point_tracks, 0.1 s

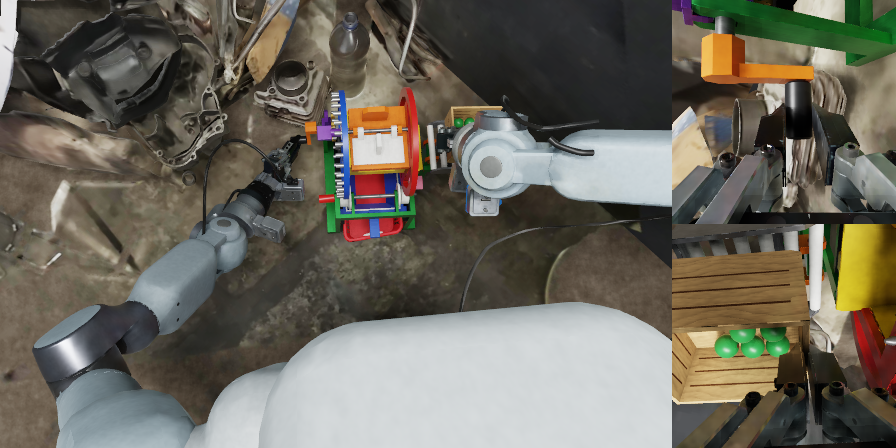R 206 -165 962, -1 -30 95, -100 2 0, 3. L -83 -179 1167, 45 -75 49, 4 57 82, 16. Camera 1194, 0 -22 -98
0: (468.2, 141.8, 0.848)
1: (458.5, 131.4, 0.962)
2: (445.3, 131.6, 0.962)
10: (269.3, 180.5, 1.108)
11: (298.5, 147.0, 1.182)
12: (296.9, 135.4, 1.152)

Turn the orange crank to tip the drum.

0: (461.7, 139.4, 0.848)
1: (450.9, 129.4, 0.963)
2: (439.7, 129.8, 0.963)
10: (269.2, 180.5, 1.108)
11: (298.1, 144.4, 1.175)
12: (297.2, 138.0, 1.158)
